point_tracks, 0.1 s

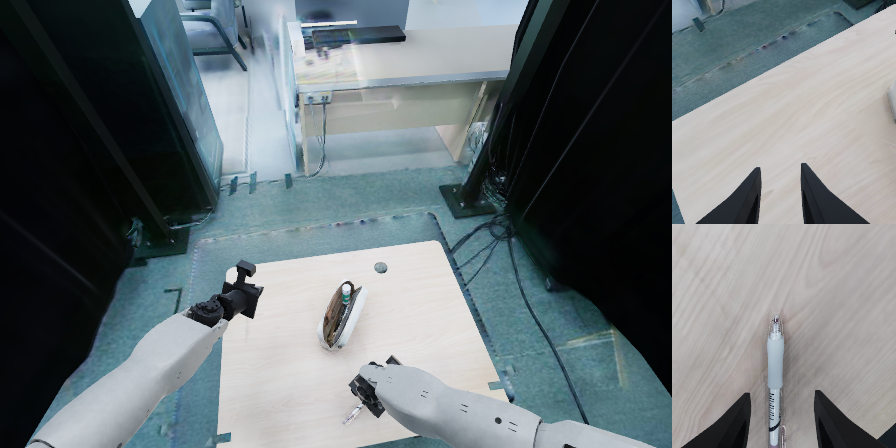R 95 467 900, 7 57 82, 69 57 -45, 39. L -222 182 929, 30 -14 94, 92 32 -24, 24. Base. Camera 1036, 1 -62 -78
0: (372.0, 389.2, 0.802)
1: (363.3, 387.5, 0.914)
2: (379.2, 405.0, 0.887)
10: (231.0, 304.8, 0.816)
11: (263.5, 291.9, 0.923)
12: (250.0, 286.1, 0.934)
base: (0.000, 0.000, 0.000)

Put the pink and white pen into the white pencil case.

0: (369.5, 389.6, 0.802)
1: (361.0, 388.0, 0.914)
2: (376.8, 405.4, 0.888)
10: (231.0, 304.8, 0.816)
11: (263.4, 291.9, 0.923)
12: (250.0, 286.1, 0.934)
